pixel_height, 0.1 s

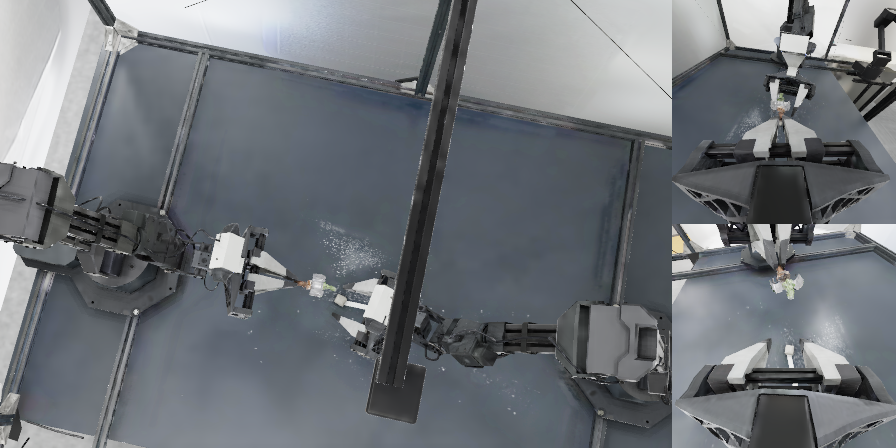R 10 1394 135, -82 47 32, 38 3 93, 47. L -83 1322 165, 94 28 -19, -16 -11 -98, 5. Camera 1444, 0 98 20, 100 0 0

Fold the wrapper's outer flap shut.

R346298086507493513501 L290282122500500500495
